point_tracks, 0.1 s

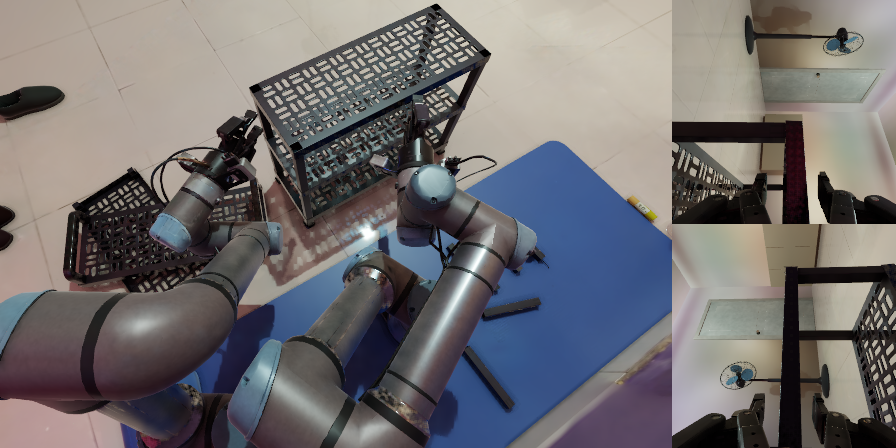R 178 -265 777, 6 -94 33, -4 33 94, 45. L -183 -226 768, 46 -82 33, -1 -38 -92, 48. Camera 1003, 0 -40 -92
0: (415.2, 153.4, 0.737)
1: (418.1, 97.4, 0.746)
2: (410.9, 116.2, 0.808)
10: (223.8, 163.9, 0.728)
11: (250.7, 112.7, 0.736)
12: (257.7, 132.6, 0.799)

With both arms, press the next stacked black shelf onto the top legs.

0: (415.3, 153.4, 0.737)
1: (418.1, 97.5, 0.746)
2: (410.9, 116.3, 0.808)
10: (223.9, 165.8, 0.726)
11: (251.2, 114.5, 0.734)
12: (258.3, 134.4, 0.798)
